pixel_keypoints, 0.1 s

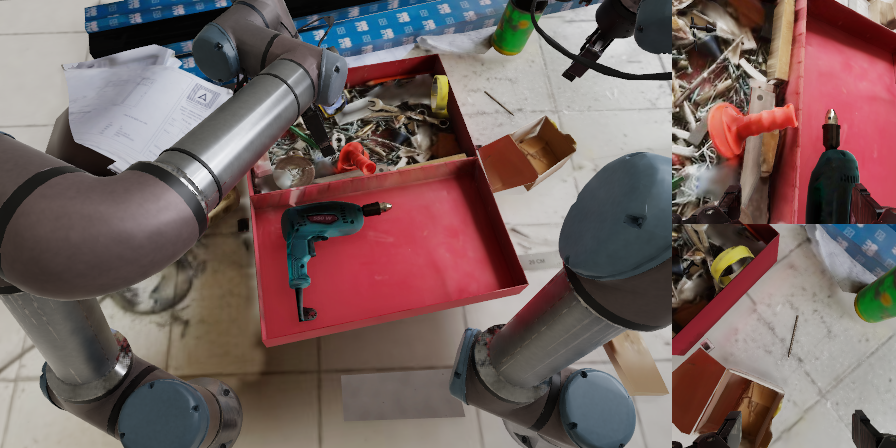R 465 -312 879, -4 24 97, 60 -77 22, 87. L -23 -156 910, 35 70 62, 22 58 -78, 87. Camera 944, -1 -38 -92

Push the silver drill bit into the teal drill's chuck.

R723209643682292622711249622 L465303500494403497484365503
